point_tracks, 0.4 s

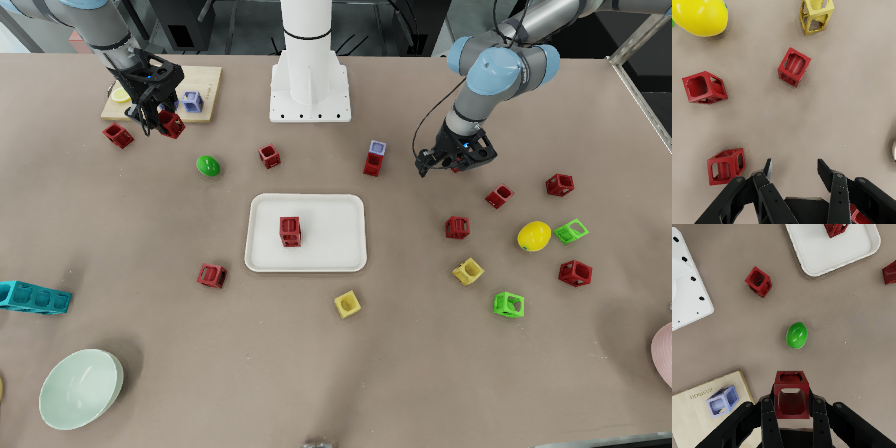R -426 -255 712, -5 41 91, -35 84 -40, 45. L 268 -149 773, -4 41 91, -93 32 -19, 72. Camera 700, 5 -41 -91
0: (140.6, 82.1, 0.602)
1: (175.6, 114.5, 0.725)
2: (160.3, 132.5, 0.698)
10: (451.7, 140.4, 0.664)
11: (418.8, 174.9, 0.764)
12: (447.6, 165.3, 0.782)

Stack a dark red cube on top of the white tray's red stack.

0: (140.7, 82.0, 0.602)
1: (171.0, 119.9, 0.717)
2: (165.1, 126.8, 0.706)
10: (486.7, 114.0, 0.670)
11: (450.6, 153.1, 0.768)
12: (476.2, 141.3, 0.790)
